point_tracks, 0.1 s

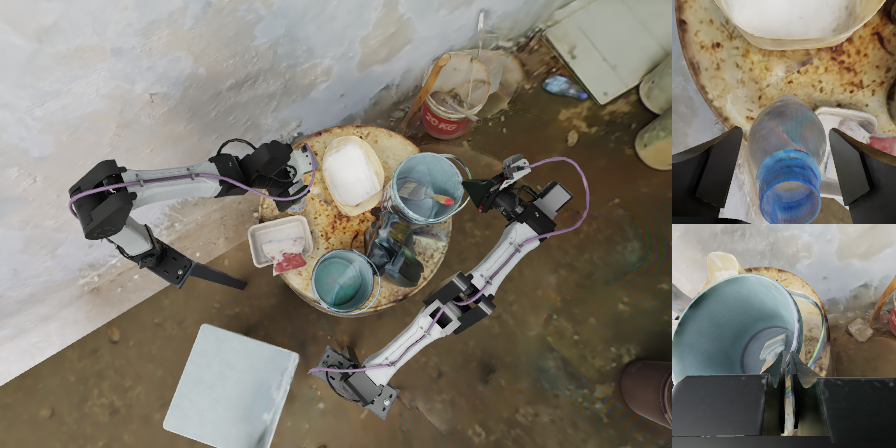R 332 -103 1035, -58 -69 43, 81 -42 41, 3. L -117 -102 1089, 57 -5 82, 39 90 -21, 87. Camera 1194, -1 -22 -98
0: (504.3, 215.5, 0.983)
1: (464.9, 184.9, 1.030)
2: (471.3, 181.3, 1.040)
10: (259.1, 184.2, 0.990)
11: (299.3, 203.4, 1.077)
12: (284.5, 167.9, 1.100)

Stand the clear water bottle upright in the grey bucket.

0: (504.3, 215.5, 0.983)
1: (465.1, 184.8, 1.030)
2: (471.1, 181.3, 1.039)
10: (259.8, 184.3, 0.989)
11: (297.8, 196.5, 1.079)
12: (288.5, 174.3, 1.094)
